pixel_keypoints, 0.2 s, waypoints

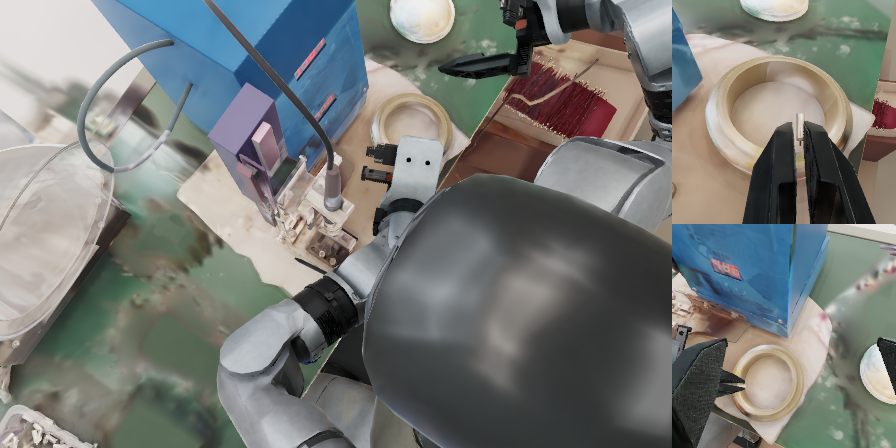R 122 -198 580, -80 -1 61, 20 -95 25, 82. L 104 -94 705, 19 -73 65, 98 16 -10, 4. Camera 718, 0 -22 -98

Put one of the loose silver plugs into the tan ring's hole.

L575473501586381513571378512
